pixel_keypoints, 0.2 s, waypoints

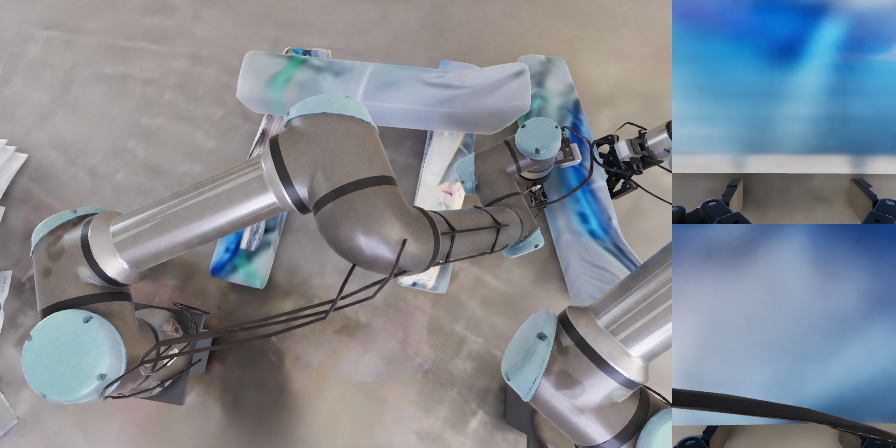R 633 -114 990, -36 31 88, -14 -95 28, 88. L 493 -97 984, 39 21 90, 14 95 -28, 87. Camera 937, -2 -28 -96

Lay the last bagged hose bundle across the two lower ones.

R785402499745466498731403500 L695420500698475499687413501
